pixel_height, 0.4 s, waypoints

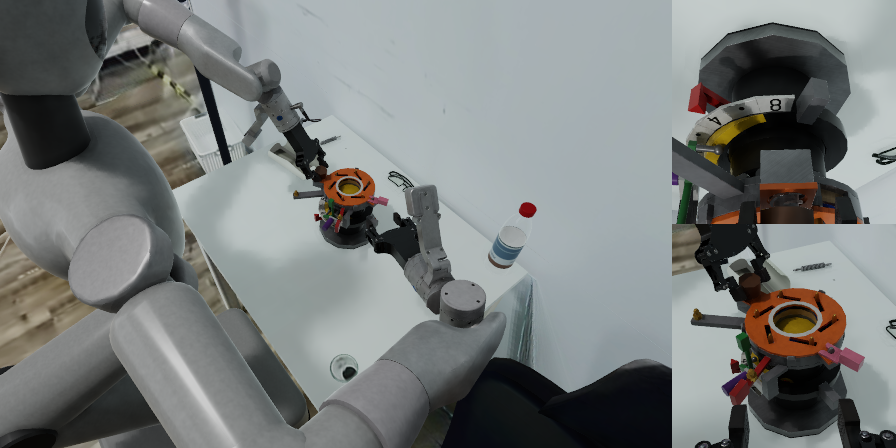R 94 608 488, -32 31 89, 94 0 34, 49. L -40 702 733, 47 87 -16, 32 0 95, 43. Camera 878, 0 78 63, 100 0 0

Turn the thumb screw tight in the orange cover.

R385224270500500500501 L319170178500466499501
